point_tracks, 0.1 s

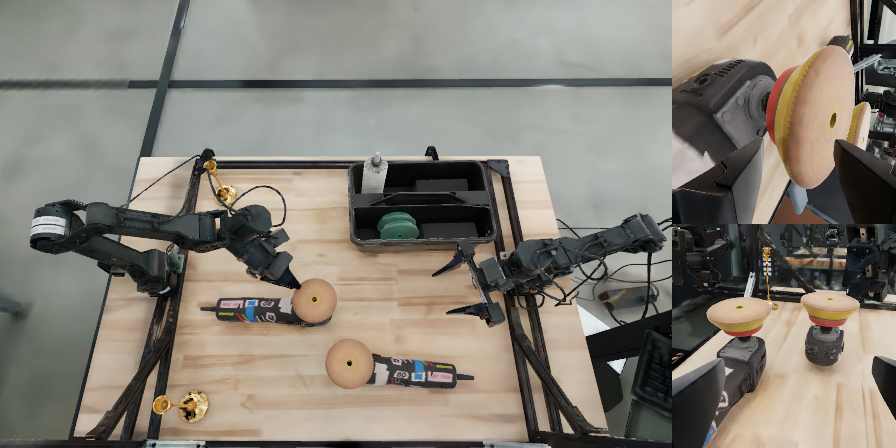R 232 146 867, -95 31 2, -28 -87 40, 79. L -98 139 923, 72 63 30, 45 -10 -88, 37. Camera 1040, -1 -42 -91
0: (498.8, 275.2, 0.865)
1: (454.0, 314.8, 0.847)
2: (436.1, 271.1, 0.887)
10: (251.3, 253.4, 0.887)
11: (297.3, 285.8, 0.898)
12: (288.3, 285.0, 0.948)

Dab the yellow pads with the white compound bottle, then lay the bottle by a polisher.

0: (498.8, 275.1, 0.865)
1: (454.0, 314.8, 0.847)
2: (436.1, 271.0, 0.887)
10: (249.4, 252.9, 0.889)
11: (295.5, 285.2, 0.899)
12: (286.7, 284.5, 0.950)
